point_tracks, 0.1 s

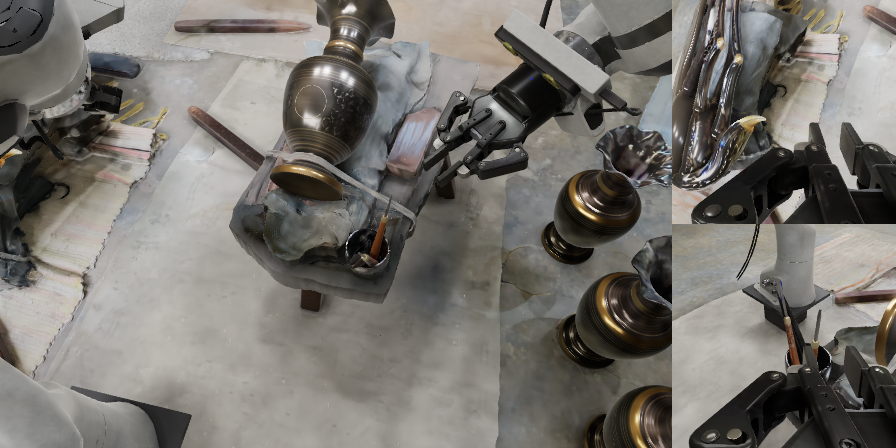R 131 -70 600, -78 62 7, -53 -72 44, 27. L -325 -148 557, -40 -8 91, 90 15 41, 19. Camera 899, 0 -52 -86
0: (514.1, 109.2, 0.592)
1: (450.1, 181.6, 0.589)
2: (426.9, 157.1, 0.610)
10: (45.2, 78.1, 0.447)
11: (80.2, 103.2, 0.565)
12: (42.2, 94.4, 0.548)

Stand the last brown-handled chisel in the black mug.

0: (533.6, 86.4, 0.579)
1: (468.4, 160.4, 0.578)
2: (444.5, 136.7, 0.598)
10: (45.1, 78.1, 0.447)
11: (80.1, 103.2, 0.565)
12: (42.1, 94.4, 0.548)
